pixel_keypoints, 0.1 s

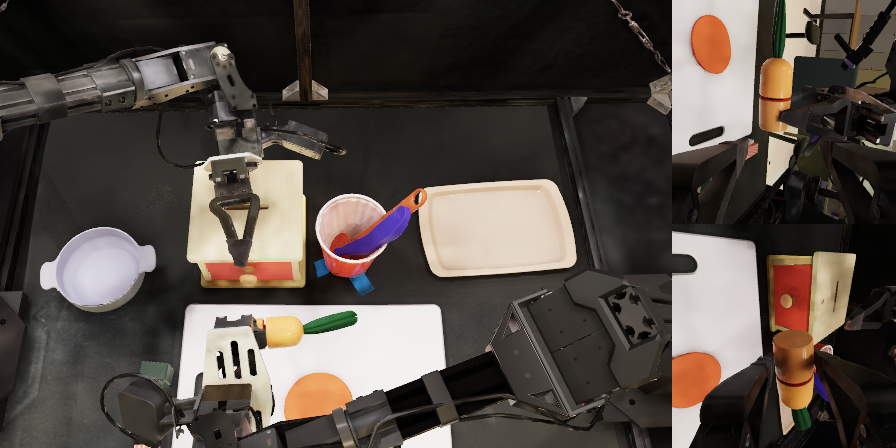R -99 130 720, -8 -35 93, -5 -93 -36, 35. L -106 37 719, 18 98 -2, 11 -4 -99, 54. Camera 866, 2 -44 -90

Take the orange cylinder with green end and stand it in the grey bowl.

R385743478387656472378611471 L389388489407545483410545491
